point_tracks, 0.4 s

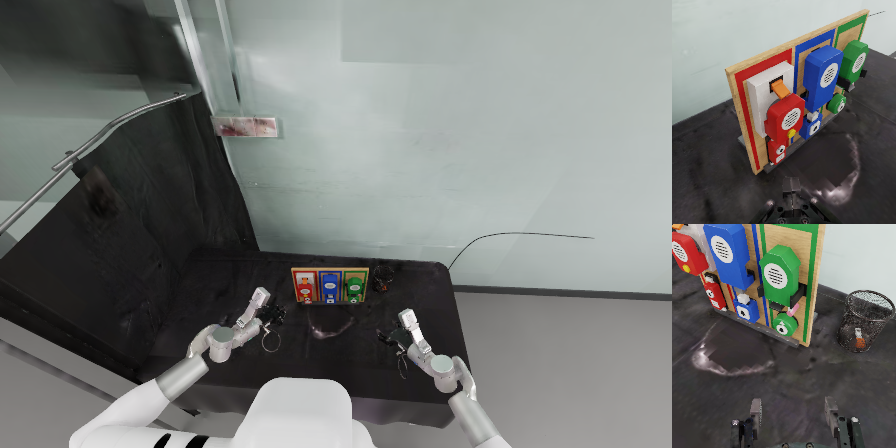R 179 361 1070, -46 -21 86, 85 -39 36, 61. L -180 295 1082, 58 -21 79, 77 47 -44, 0. Camera 1186, 1 -68 -74
0: (411.0, 347.5, 0.966)
1: (378.5, 334.3, 1.055)
2: (396.9, 322.5, 1.084)
10: (257.9, 324.0, 0.988)
11: (286.6, 309.8, 1.078)
12: (282.6, 306.5, 1.086)

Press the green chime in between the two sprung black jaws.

0: (411.1, 347.8, 0.967)
1: (378.6, 334.6, 1.056)
2: (397.0, 322.9, 1.085)
10: (235.5, 336.8, 0.984)
11: (264.9, 322.4, 1.080)
12: (261.0, 319.0, 1.088)
